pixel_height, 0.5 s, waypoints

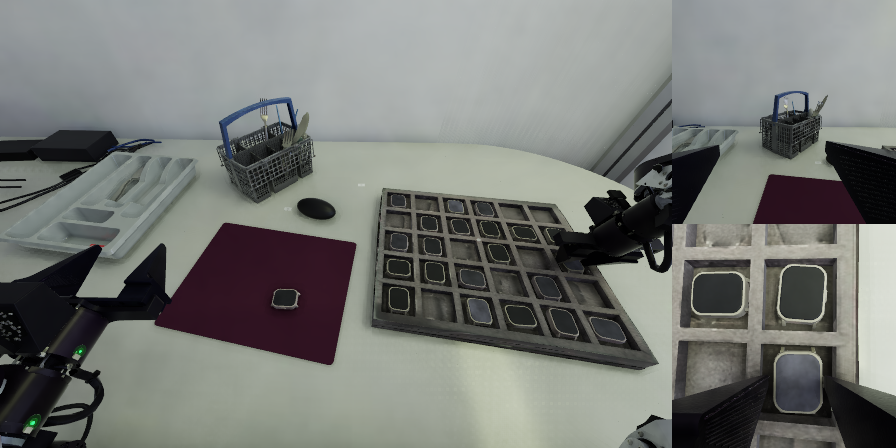R 488 443 311, 3 98 21, 99 0 -12, 46. L -287 279 211, 0 4 100, 100 -2 0, 88. Camera 481, 0 73 69, 100 1 0

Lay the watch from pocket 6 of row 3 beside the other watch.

R578257051500500500482
